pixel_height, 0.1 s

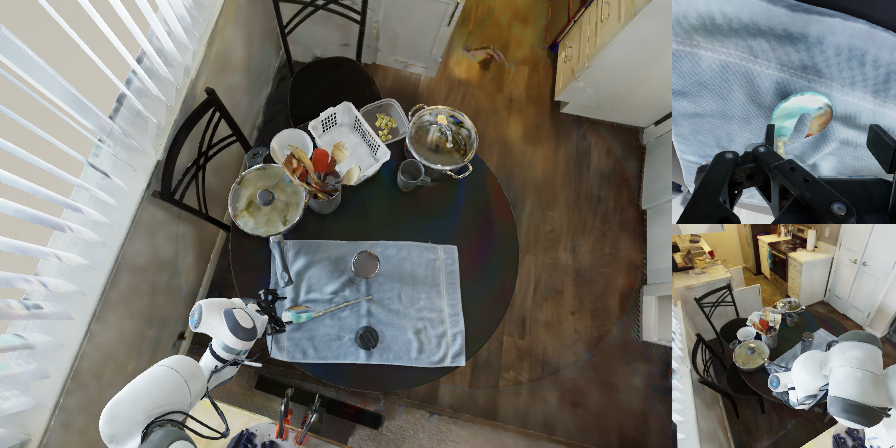R -171 1181 25, 55 83 5, -28 12 95, 79. Camera 1228, -1 96 26, 100 1 0

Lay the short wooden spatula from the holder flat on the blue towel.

R282308115488500521501
